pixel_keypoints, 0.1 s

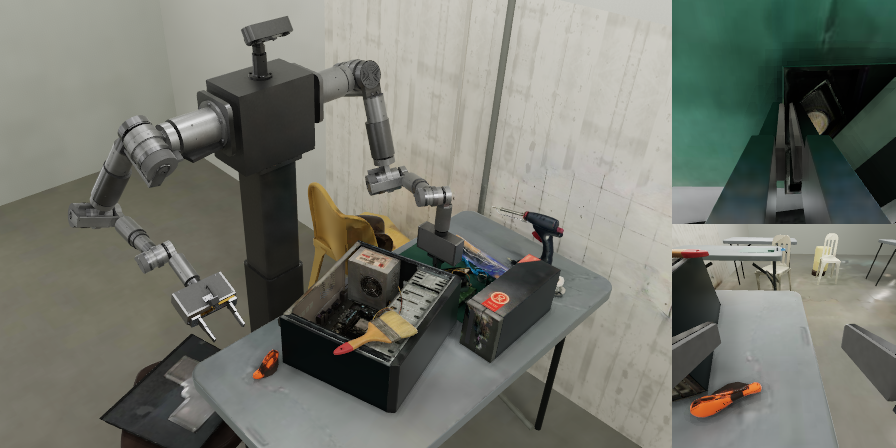R -288 278 1700, 61 68 -41, -76 36 -54, 80. L 334 157 2141, -1 82 57, 71 41 -58, 3. Camera 1374, 0 -83 -56

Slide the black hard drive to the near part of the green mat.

R368608500408644500375670500 L597518514595562515592560513
